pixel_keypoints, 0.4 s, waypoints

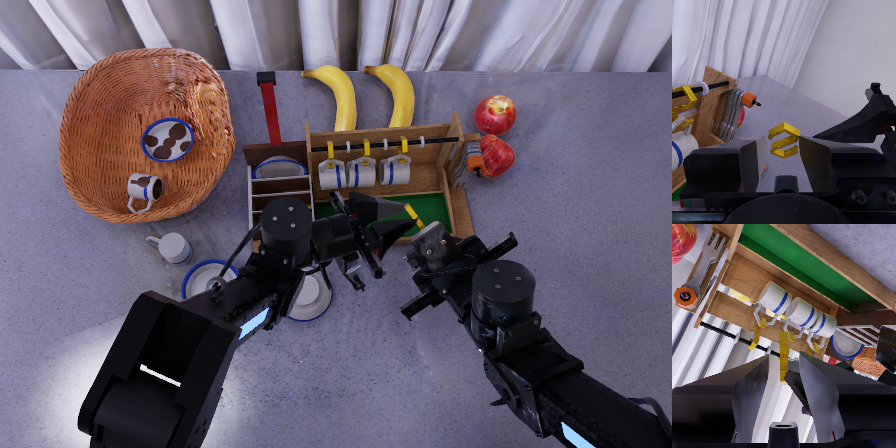R 138 27 693, -27 -56 78, -81 58 13, 25. L 97 -12 703, 93 -26 24, 36 64 -68, 30. Camera 804, 1 -40 -92

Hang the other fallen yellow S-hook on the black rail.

R625583546598494543576518541 L489522500570494515565481486
